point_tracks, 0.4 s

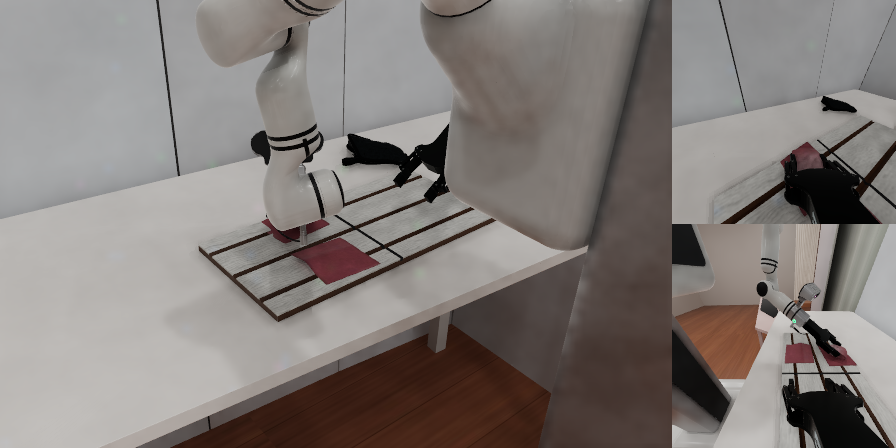R 132 -63 1065, -63 76 -15, -64 -39 66, 63. L -74 -23 1089, -13 3 99, 99 -6 14, 48. Camera 576, 1 -86 -51
0: (460.2, 131.5, 1.083)
1: (435.0, 194.9, 1.038)
2: (398.8, 177.1, 1.093)
10: (297.2, 206.3, 0.970)
11: (311.9, 209.4, 1.094)
12: (271.6, 211.6, 1.084)

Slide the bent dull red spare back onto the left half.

0: (460.2, 131.5, 1.083)
1: (435.3, 195.0, 1.037)
2: (398.6, 176.9, 1.093)
10: (299.1, 210.6, 0.973)
11: (311.2, 213.4, 1.096)
12: (275.6, 215.5, 1.088)
